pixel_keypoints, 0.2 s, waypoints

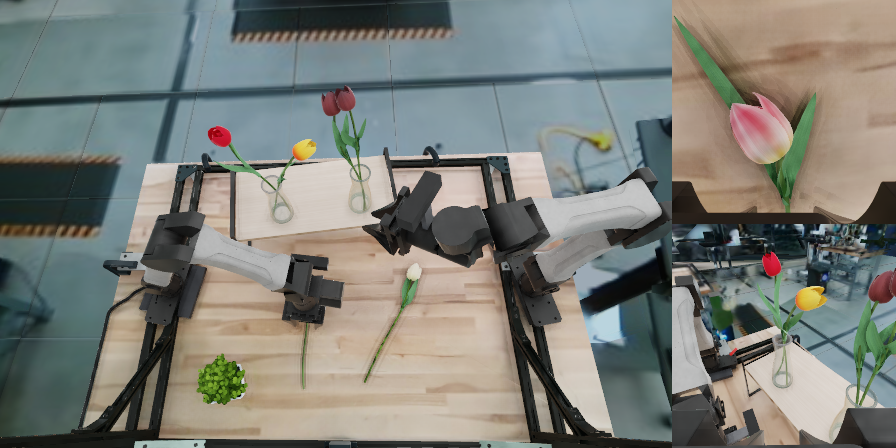R 68 -2 736, -80 -34 49, 53 -77 34, 30. L -77 254 1008, 4 43 90, 99 10 -9, 49. Camera 1035, -5 -43 -90

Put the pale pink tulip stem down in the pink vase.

R596535500 L465636510483653509459649509
